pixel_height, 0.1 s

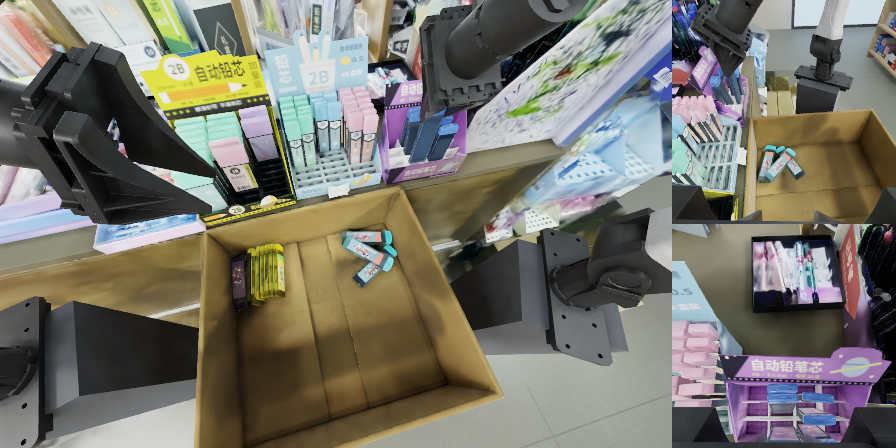R 148 246 324, -11 78 62, 98 -2 20, 27. L -139 204 153, 89 43 12, 14 -1 -99, 44. Camera 519, 0 88 48, 100 0 0

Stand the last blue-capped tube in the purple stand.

R432118268500500500490 L201189315500500500501
